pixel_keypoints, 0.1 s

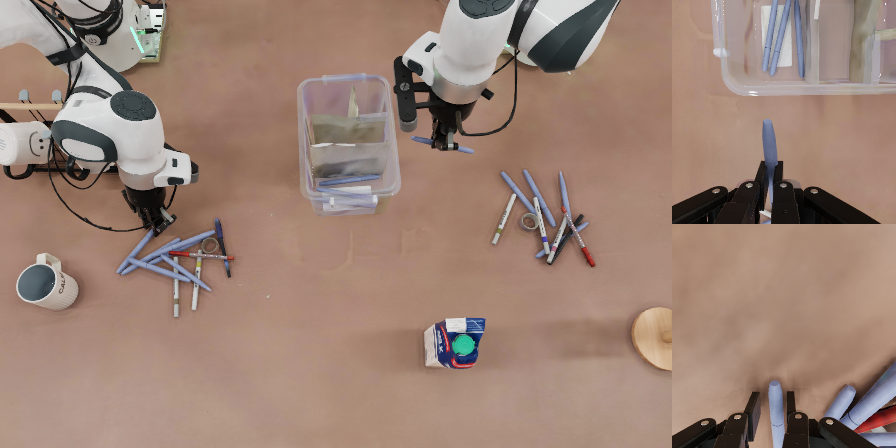R -405 6 1120, -18 57 80, 82 54 -20, 26. L 188 -154 935, 1 35 94, -5 -93 35, 8. Camera 1059, -2 -35 -94

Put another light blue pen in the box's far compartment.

R313454503313496503328513503 L614319492600368492601382495
